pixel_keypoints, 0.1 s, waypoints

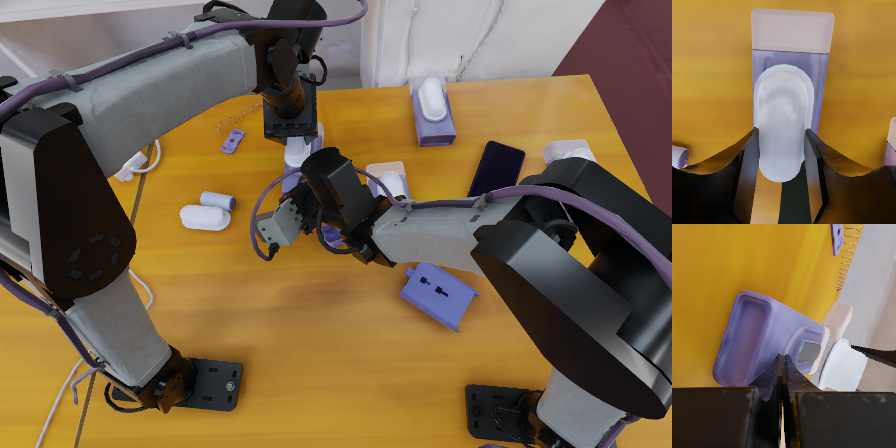R -62 -83 605, -63 -27 73, -35 -74 -57, 0. L -74 -160 585, 1 -4 100, 100 -2 -1, 35. Camera 569, -5 -39 -92

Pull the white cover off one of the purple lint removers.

R508456502471447506466434507 L447333466470361472450362473
